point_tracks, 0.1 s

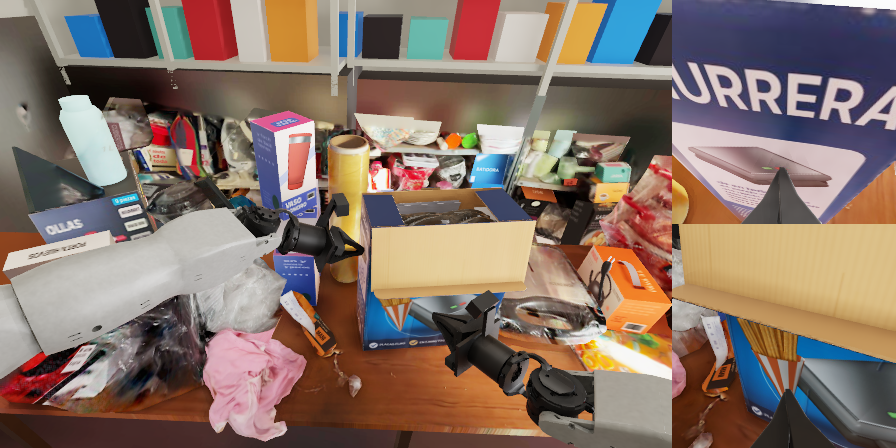R 190 177 621, -53 -31 79, 84 -30 44, 0. L 47 55 679, 88 22 43, 24 56 -79, 0. Base. Camera 711, 0 -82 -58
0: (495.7, 359.7, 0.526)
1: (433.8, 321.2, 0.616)
2: (441.3, 316.6, 0.625)
10: (305.0, 238.9, 0.628)
11: (360.2, 254.0, 0.671)
12: (357.3, 247.9, 0.687)
base: (0.000, 0.000, 0.000)

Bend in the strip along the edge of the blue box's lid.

0: (491.6, 349.6, 0.537)
1: (431.5, 312.4, 0.627)
2: (439.0, 308.0, 0.636)
10: (305.9, 238.5, 0.627)
11: (361.1, 253.9, 0.670)
12: (358.2, 247.8, 0.685)
base: (0.000, 0.000, 0.001)
